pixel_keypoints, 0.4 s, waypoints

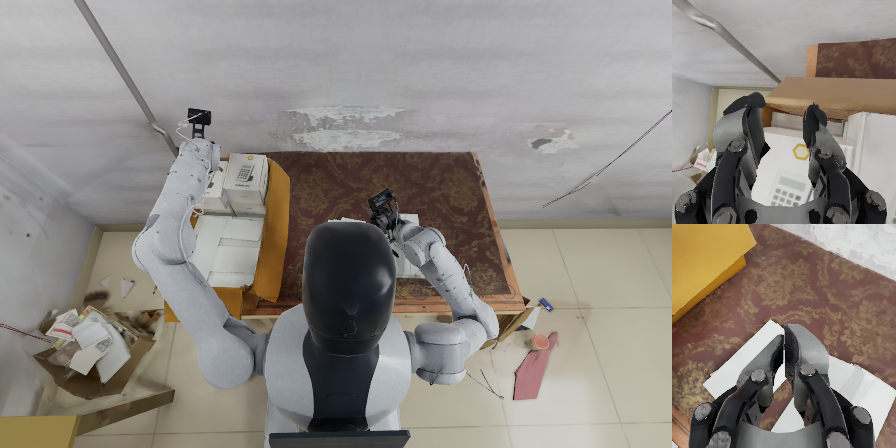R 115 -47 1124, -54 -46 71, 81 -51 29, 0. L -452 -273 1186, -28 -34 90, 95 3 31, 32. Camera 1267, 2 -47 -88

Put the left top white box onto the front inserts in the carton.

R559504500532481500537476500 L365423478379411483354397463
